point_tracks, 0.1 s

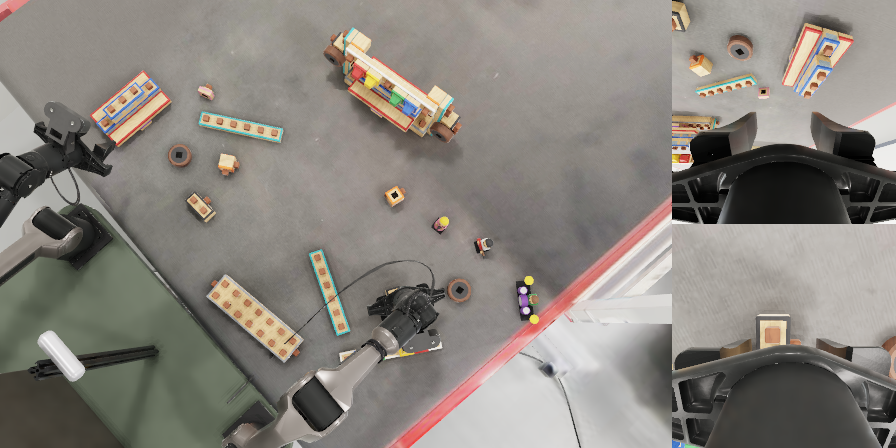R 142 166 1453, -4 -3 100, 96 -29 3, 61. L -473 -169 1321, 33 -40 86, -84 -53 8, 58. Camera 1498, 0 -14 -99
0: (409.7, 309.3, 1.333)
1: (383.6, 306.0, 1.452)
2: (419.3, 294.9, 1.454)
10: (54.7, 157.3, 1.219)
11: (80.4, 127.9, 1.324)
12: (112.8, 148.6, 1.318)

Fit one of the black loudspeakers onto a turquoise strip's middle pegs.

0: (408.0, 309.2, 1.346)
1: (381.4, 305.9, 1.464)
2: (416.6, 295.3, 1.467)
10: (54.7, 157.3, 1.218)
11: (80.2, 127.8, 1.324)
12: (112.9, 148.6, 1.318)
